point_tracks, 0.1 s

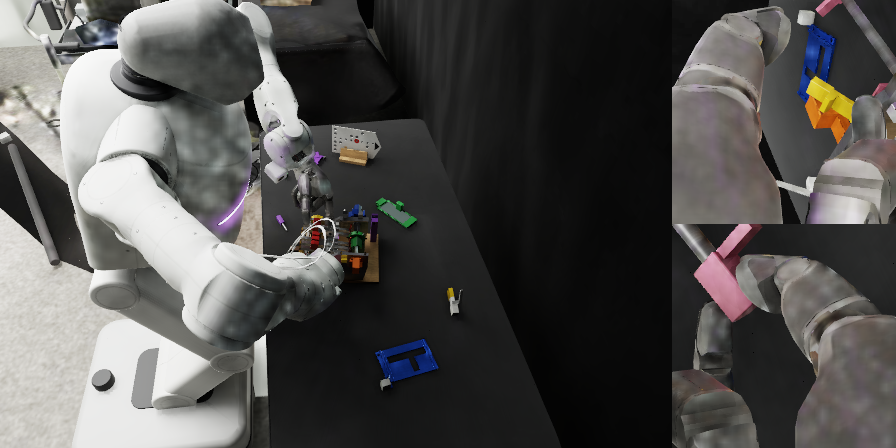R -29 172 1160, 42 -7 90, 85 -33 -42, 12, tips -41 -84 194, -41 -104 195, -24 -78 97, -5 -82 91, 16 -87 80. L -57 1 1209, -16 94 -31, 52 35 78, 48, tips -50 67 199, -48 124 199, -25 77 99, -5 79 94, 14 83 85. Camera 1058, 0 -69 -73
0: (298.2, 309.0, 1.052)
1: (317.8, 299.5, 1.167)
2: (329.4, 295.8, 1.153)
3: (-0.041, -0.084, 0.194)
4: (-0.041, -0.104, 0.195)
5: (-0.024, -0.078, 0.097)
6: (-0.005, -0.082, 0.091)
7: (0.016, -0.087, 0.080)
10: (320.7, 179.5, 1.246)
11: (320.1, 229.1, 1.235)
12: (304.4, 219.5, 1.182)
13: (-0.050, 0.067, 0.199)
14: (-0.048, 0.124, 0.199)
15: (-0.025, 0.077, 0.099)
16: (-0.005, 0.079, 0.094)
17: (0.014, 0.083, 0.085)

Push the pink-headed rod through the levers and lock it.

0: (298.3, 307.9, 1.054)
1: (320.0, 297.7, 1.166)
2: (327.2, 295.5, 1.158)
10: (320.7, 179.5, 1.246)
11: (320.2, 229.1, 1.236)
12: (304.2, 219.3, 1.182)
